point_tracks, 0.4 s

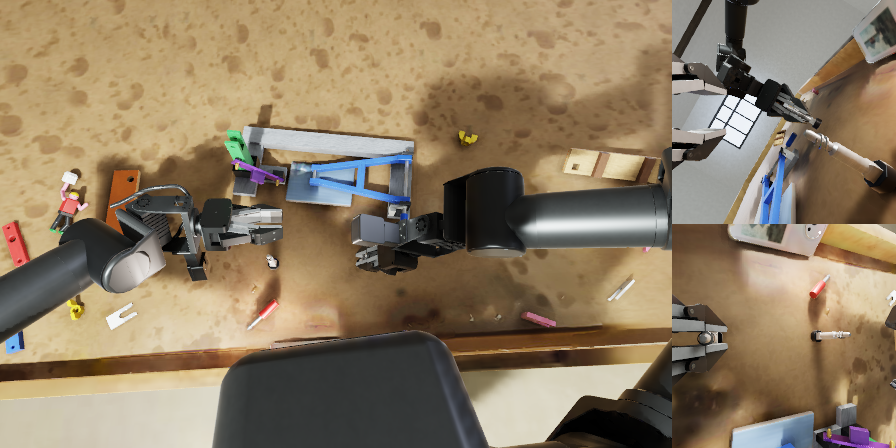R 59 71 802, -54 28 80, 1 -94 34, 13. L -109 0 707, 99 -1 12, -10 -66 74, 38. Camera 848, 0 -31 -95
0: (405.5, 245.3, 0.706)
1: (365.3, 267.3, 0.796)
2: (365.1, 251.5, 0.807)
10: (205.1, 224.3, 0.692)
11: (275.1, 213.3, 0.729)
12: (274.6, 234.8, 0.686)

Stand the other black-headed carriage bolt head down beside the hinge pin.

0: (404.6, 247.8, 0.707)
1: (367.1, 265.8, 0.803)
2: (366.9, 256.2, 0.810)
10: (205.2, 224.4, 0.692)
11: (275.2, 213.1, 0.729)
12: (274.7, 235.0, 0.685)
